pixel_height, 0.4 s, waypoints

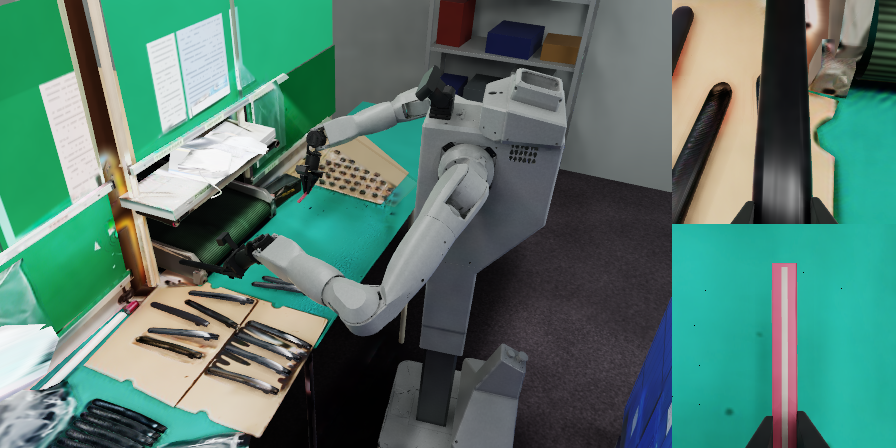R -117 1227 2027, -20 89 -41, -91 -1 42, 10. L -357 1200 1494, -70 65 29, 38 -1 93, 22. Base. Camera 1338, 0 56 83, 100 0 0

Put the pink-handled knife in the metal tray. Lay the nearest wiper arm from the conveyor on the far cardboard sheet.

R300184115503503501490 L218284122499499498478
